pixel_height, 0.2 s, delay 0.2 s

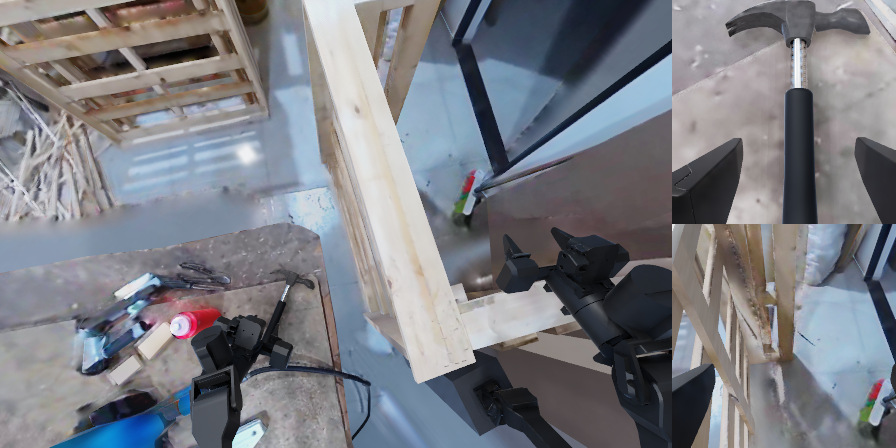R 347 508 102, -13 54 83, 99 1 14, 86. L -176 766 -66, 21 83 52, 94 -3 -34, 56. Camera 856, 0 97 24, 100 0 0

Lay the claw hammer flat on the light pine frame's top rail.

R532237348 L268321079500500500501
